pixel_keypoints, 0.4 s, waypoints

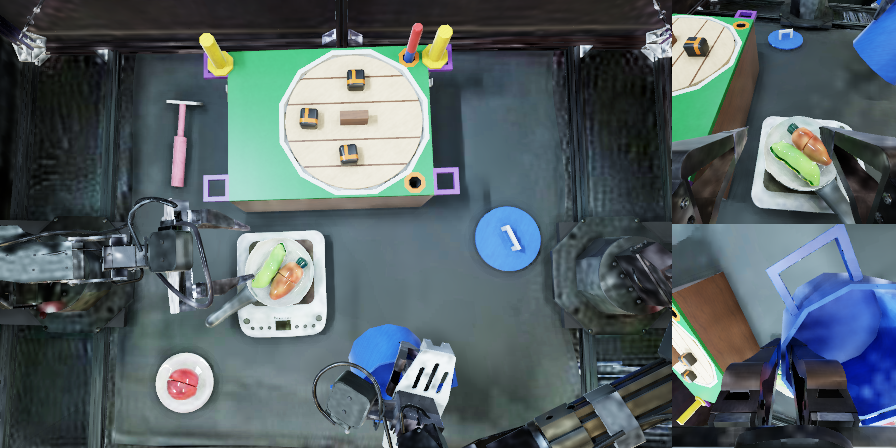R 97 180 647, -8 -39 92, -28 89 35, 3. L -134 41 681, 87 -1 49, 10 98 -14, 61. Camera 851, -1 -11 -99

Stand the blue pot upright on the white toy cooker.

R576670603567644606561659592 L322548500
